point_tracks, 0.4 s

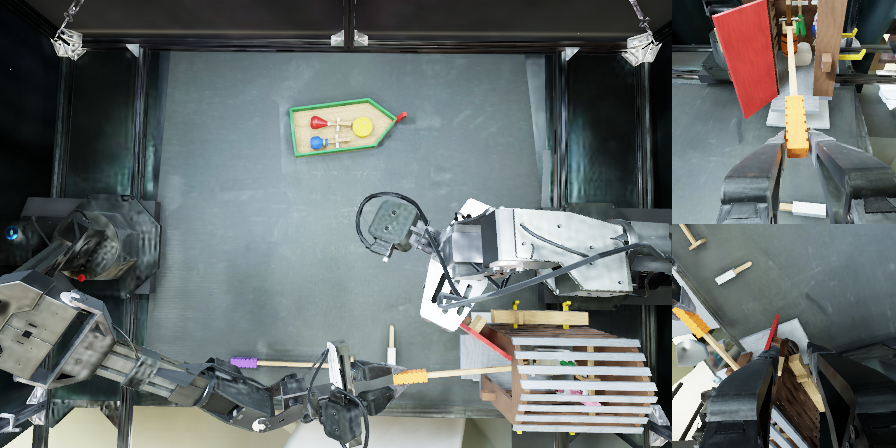R 148 73 577, -1 26 97, 45 -86 24, 20. L 102 243 673, 97 -11 23, 12 99 -6, 16. Camera 870, -2 -7 -100
0: (473.1, 262.6, 0.461)
1: (439.0, 291.3, 0.572)
2: (450.5, 264.9, 0.582)
10: (326.7, 391.8, 0.646)
11: (401.9, 388.5, 0.672)
12: (399.0, 365.6, 0.674)

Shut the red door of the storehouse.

0: (472.4, 262.5, 0.461)
1: (436.2, 289.3, 0.573)
2: (452.9, 266.6, 0.581)
10: (338.4, 389.9, 0.637)
11: (413.8, 381.2, 0.663)
12: (412.0, 368.2, 0.664)
